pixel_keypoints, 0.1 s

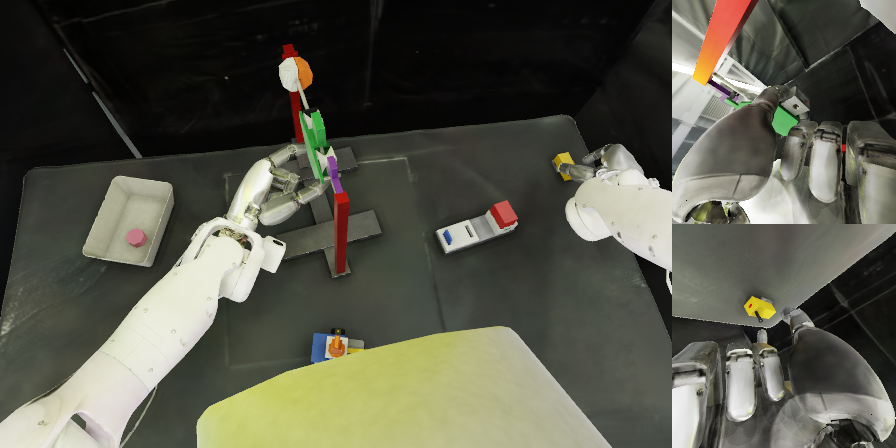R 472 -114 863, -15 -9 98, -96 26 -12, 39, tips -52 -72 200, -48 -119 199, -27 -77 97, -7 -79 92, 11 -86 82. L -22 -85 692, 96 -25 12, -28 -83 48, 30, tips -49 74 196, -49 114 195, -27 78 98, -6 80 93, 13 86 84. Camera 800, 0 -42 -91

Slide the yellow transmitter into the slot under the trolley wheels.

R794422502763420502732430503t500499500r500500500 L412447500484413490487427511t500500500r500500500
